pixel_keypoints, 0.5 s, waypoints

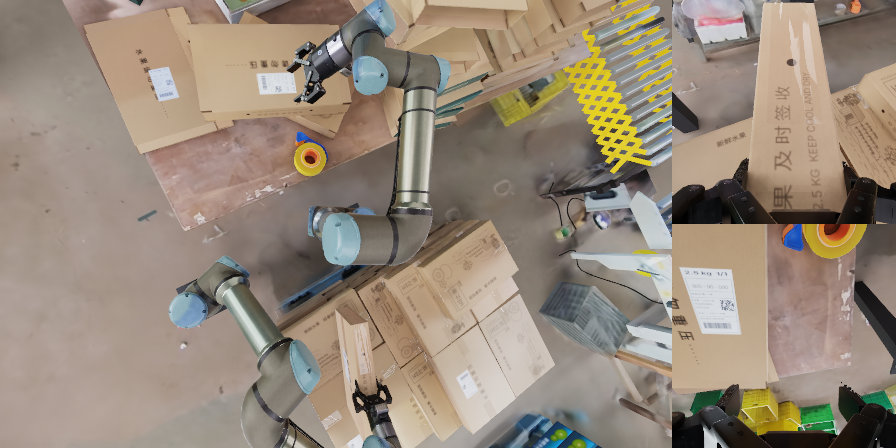R -128 -404 809, -75 18 63, 21 98 -3, 88. L 117 620 1090, -24 -47 85, 97 -12 21, 74. Camera 1197, 21 -7 -97

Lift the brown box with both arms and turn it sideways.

R486262500 L538775522535727516521731524
